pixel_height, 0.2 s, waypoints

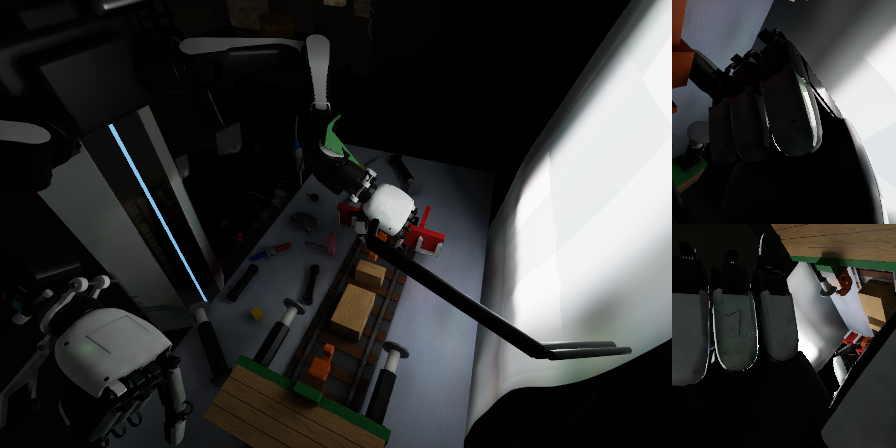R -250 449 88, 18 98 -9, -91 20 35, 95, tips 35 127 69, 35 6 77, 23 74 8, 39 72 -5, 53 72 -17. L 99 559 468, -14 94 -32, 92 0 -40, 27, tips 31 -99 71, 31 -46 74, 20 -74 9, 32 -73 -5, 47 -73 -20. Camera 679, 0 73 68, 100 0 0

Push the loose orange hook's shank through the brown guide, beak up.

R134421231499500500500 L381237121500500500473i500500500
